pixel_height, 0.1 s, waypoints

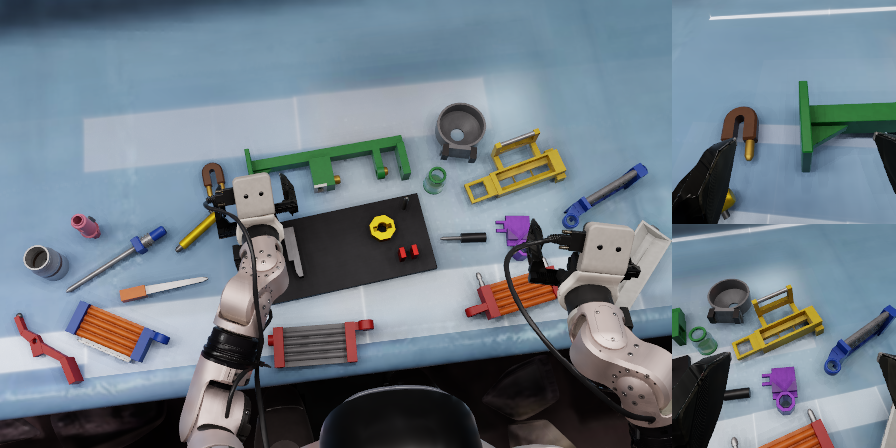R 285 767 213, 9 49 86, 99 1 -11, 84. L -122 901 317, -19 52 83, 98 3 21, 84. Camera 952, 0 96 28, 100 0 0

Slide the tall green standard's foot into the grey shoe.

R571231185500500500500 L253184055502501500500
